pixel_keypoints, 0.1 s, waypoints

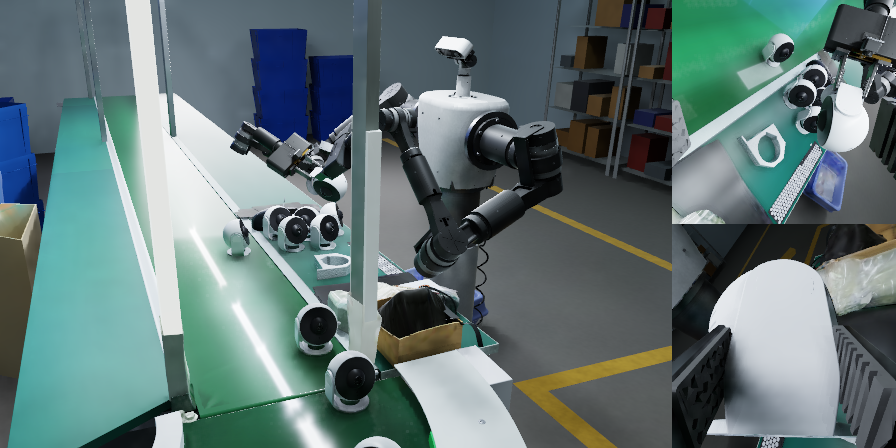R -73 -170 1982, 78 55 -30, -63 69 -36, 44. L -30 -166 1708, -50 30 81, 31 -81 49, 80. Camera 866, 0 -94 -34

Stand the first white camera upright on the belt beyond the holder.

R448385509478407502473412508 L511386500495392500484432500
